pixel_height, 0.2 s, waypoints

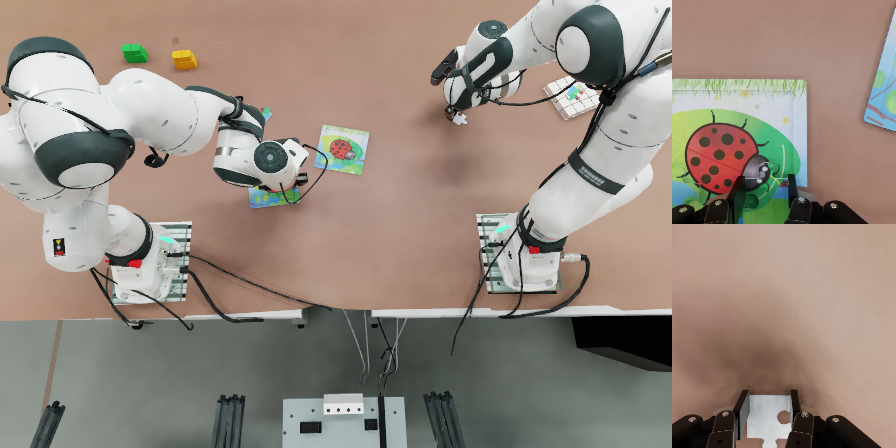R 362 1153 720, 0 100 -1, 64 0 77, 38. L -157 1145 470, -3 97 22, 99 0 15, 39. Camera 1165, -1 96 30, 100 1 0

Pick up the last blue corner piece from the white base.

R454113009500500500491 L285186022500500500490
